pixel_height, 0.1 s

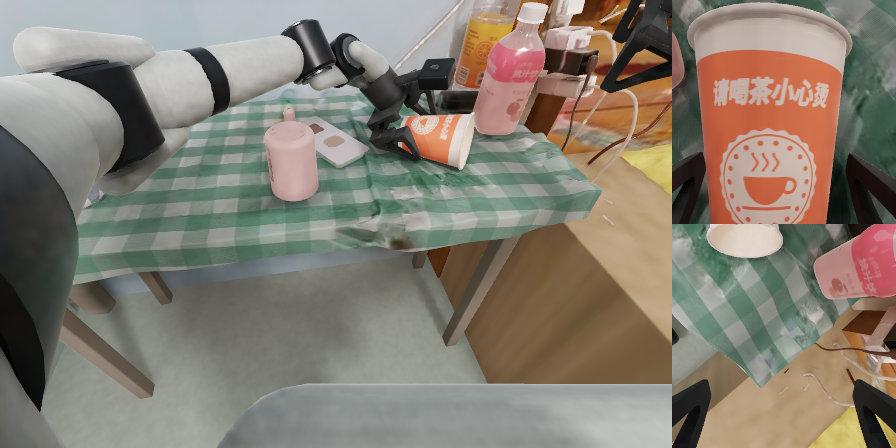R 331 145 410, -14 90 41, 45 -31 84, 89. L 149 307 506, 69 72 -8, -42 31 -85, 88. Base. Camera 345, 0 72 69, 100 0 0

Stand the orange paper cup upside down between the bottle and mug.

R620057200 L423136038500500500496 B500500500
